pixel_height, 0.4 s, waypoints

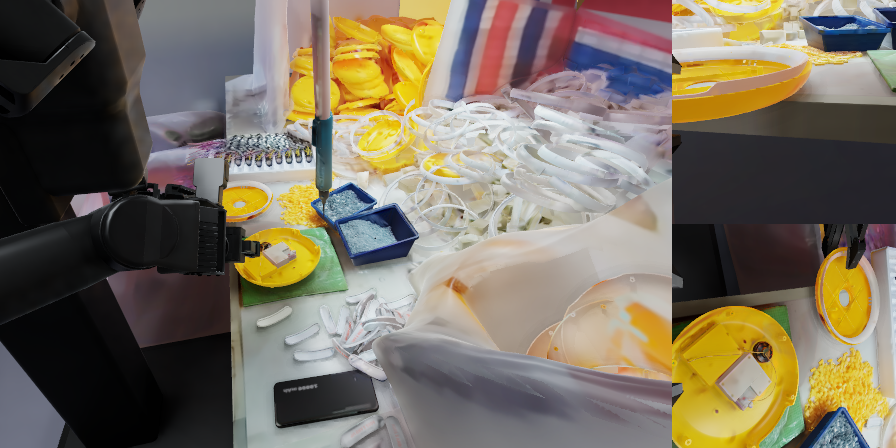R -191 467 557, -1 71 71, 100 0 1, 60. L -347 603 911, 89 34 30, -32 94 -10, 39. Camera 613, 0 59 81, 100 1 0

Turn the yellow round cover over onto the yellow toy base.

R234251145500500500499 L220207002500500500501
